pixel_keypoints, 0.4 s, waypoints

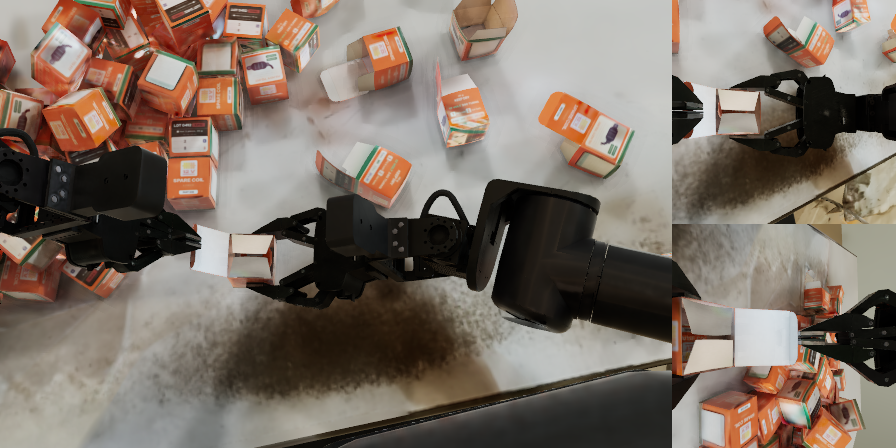R -83 43 789, -92 9 38, 2 -96 29, 47. L -154 18 713, 58 23 78, -3 96 -27, 0. Camera 828, 0 -28 -96

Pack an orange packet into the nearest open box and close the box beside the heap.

R526545500425573508426542492 L249485505349546503351511505
